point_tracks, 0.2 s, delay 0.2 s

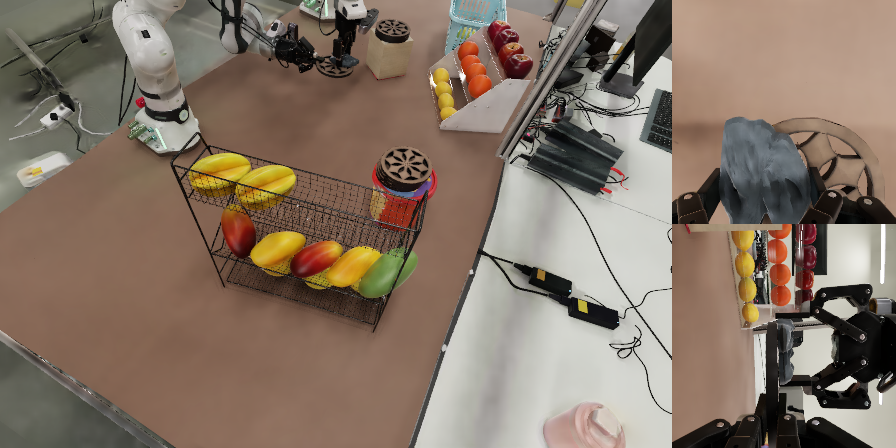R -56 -587 1307, 91 37 -19, 6 -58 -81, 10. L 27 -593 1310, -5 60 80, -41 72 -56, 75. Camera 871, 6 -58 -81
0: (291.0, 52.2, 1.330)
1: (320.3, 65.4, 1.320)
2: (320.5, 57.4, 1.295)
10: (345.8, 25.8, 1.213)
11: (338.0, 66.4, 1.283)
12: (348.4, 54.1, 1.336)

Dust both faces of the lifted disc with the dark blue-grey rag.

0: (290.7, 52.4, 1.331)
1: (320.0, 64.5, 1.317)
2: (320.2, 59.2, 1.300)
10: (334.3, 40.9, 1.177)
11: (328.8, 78.5, 1.259)
12: (335.4, 70.7, 1.290)
